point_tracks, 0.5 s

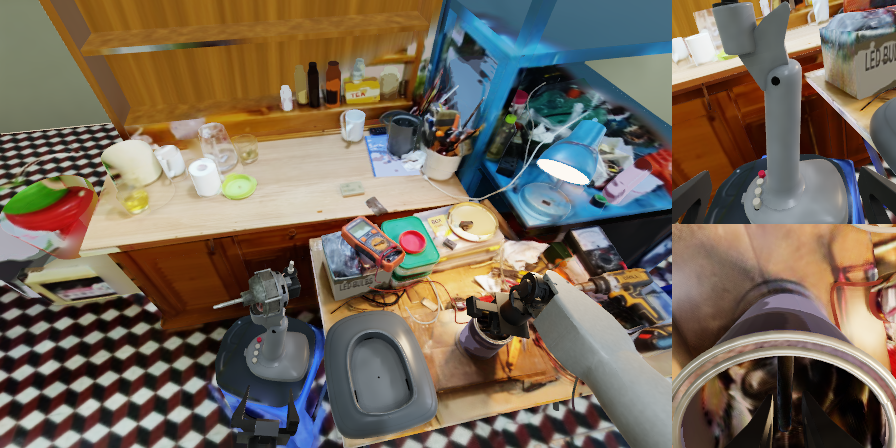R 400 264 841, -10 61 78, 17 -77 62, 18. L -147 372 731, 0 -71 71, 97 16 16, 89. Base. Camera 929, 0 -63 -78
0: (519.0, 308.5, 0.748)
1: (494.7, 335.5, 0.830)
2: (492.8, 321.0, 0.853)
10: (260.2, 458.7, 0.647)
11: (293.8, 395.0, 0.740)
12: (244.1, 390.9, 0.723)
base: (0.000, 0.000, 0.000)

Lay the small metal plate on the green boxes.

0: (519.0, 304.2, 0.729)
1: (493.9, 332.5, 0.810)
2: (491.8, 317.9, 0.834)
10: (260.3, 458.7, 0.647)
11: (293.9, 395.0, 0.740)
12: (244.2, 390.9, 0.723)
base: (0.000, 0.000, -0.001)
